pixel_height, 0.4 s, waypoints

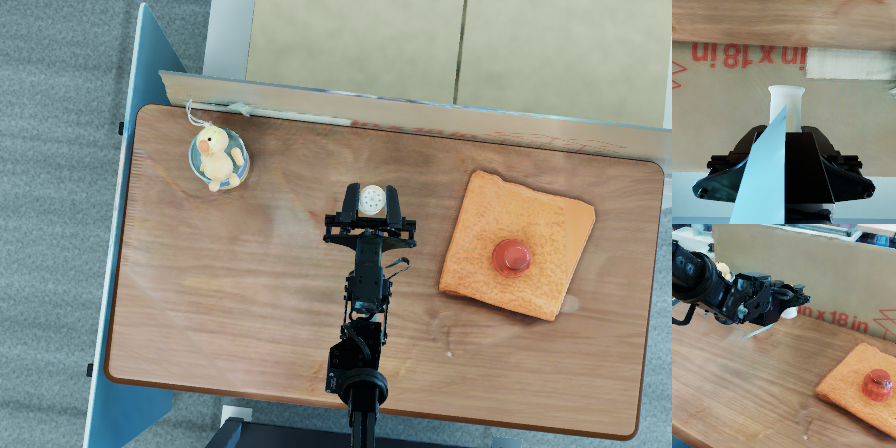R 56 1130 109, 8 35 93, -100 4 7, 28. Camera 1240, 1 100 7, 100 -1 0

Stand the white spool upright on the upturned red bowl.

R496240124499543500496
